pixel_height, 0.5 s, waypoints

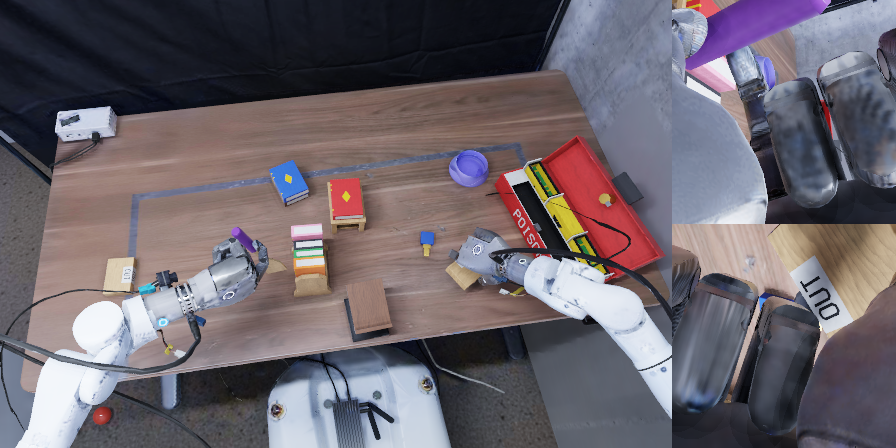R 314 973 367, 30 92 25, 61 2 -80, 59, tips -59 -131 241, -57 -204 241, -25 -147 137, -3 -149 134, 15 -155 126. L -170 808 346, 3 30 95, 94 -34 8, 14, tips -66 156 224, -70 181 226, -35 153 129, -16 156 127, 5 164 120. Camera 1038, 0 90 44, 100 0 0

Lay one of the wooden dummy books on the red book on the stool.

R402211142507436511457i500501500 L248246230500500500486t500500500i500499500
